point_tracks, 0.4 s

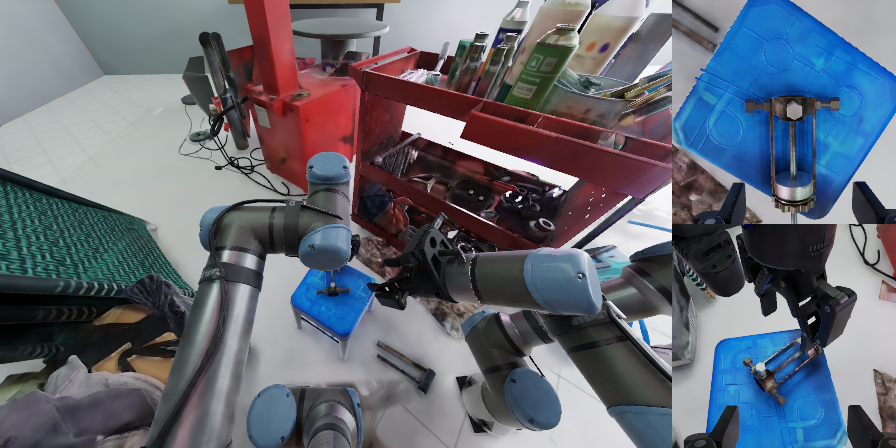R 99 115 502, -56 14 81, 60 -60 52, 73. L -12 102 612, -1 65 76, -100 3 -4, 73. Camera 893, 0 -66 -75
0: (426.7, 277.3, 0.404)
1: (368.7, 289.9, 0.478)
2: (389.2, 260.4, 0.526)
10: (331.3, 234.0, 0.521)
11: (315.0, 261.3, 0.610)
12: (348.3, 259.9, 0.614)

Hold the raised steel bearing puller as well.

done
